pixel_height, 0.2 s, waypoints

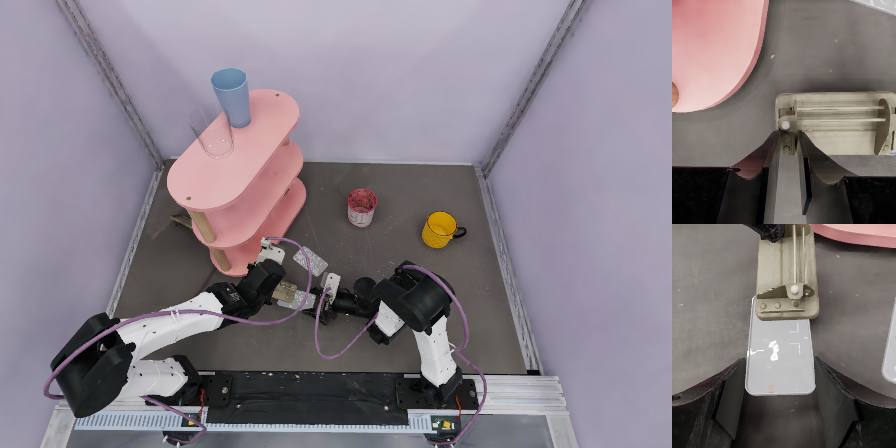R -57 955 337, -95 18 24, 24 1 97, 54. L -177 911 366, 6 72 69, 95 18 -26, 13. Camera 973, 2 85 53, 100 -2 0

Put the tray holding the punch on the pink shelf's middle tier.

R309301018500500500486 L267284042510504496487
